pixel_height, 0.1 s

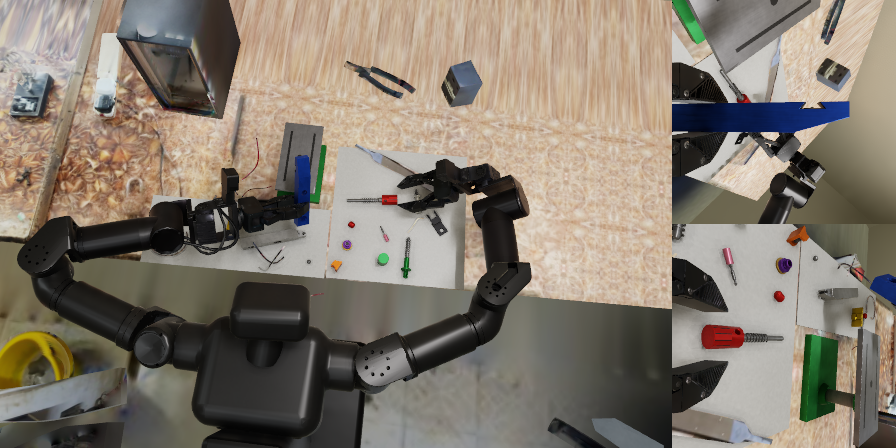R 189 1390 483, -79 61 1, 1 1 100, 51. L -84 1264 418, 89 33 30, 44 -57 -70, 26. Camera 1445, 0 96 28, 100 0 0

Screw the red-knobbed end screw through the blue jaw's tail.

R401197052501500500489 L302204180500500500474
